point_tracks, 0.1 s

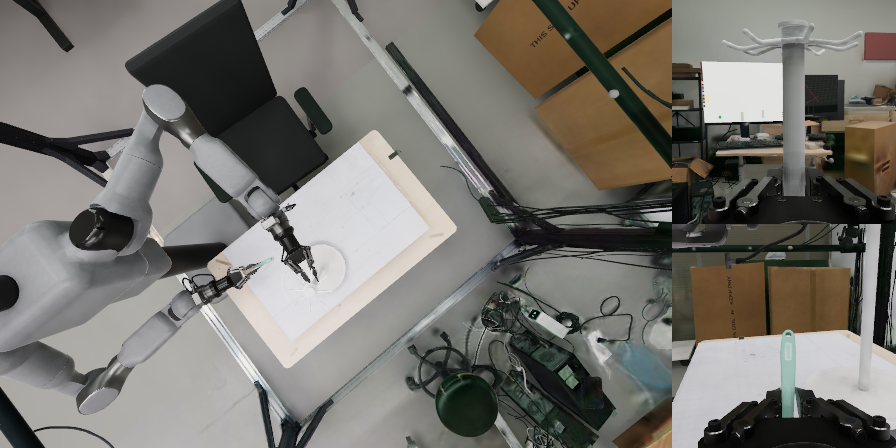R -297 159 945, 87 -47 18, 48 88 -3, 12. L -63 183 745, 54 84 -3, -84 54 -1, 19. Camera 1073, -1 -4 -100
0: (231.2, 280.3, 0.923)
1: (258.2, 261.1, 0.945)
2: (262.0, 268.3, 0.944)
10: (294.6, 250.6, 0.749)
11: (310.2, 286.8, 0.745)
12: (320.8, 280.0, 0.746)

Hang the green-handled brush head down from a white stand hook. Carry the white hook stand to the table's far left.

0: (230.7, 286.6, 0.918)
1: (258.0, 268.9, 0.927)
2: (260.4, 273.5, 0.926)
10: (290.4, 253.2, 0.744)
11: (306.1, 289.3, 0.738)
12: (311.9, 286.1, 0.738)
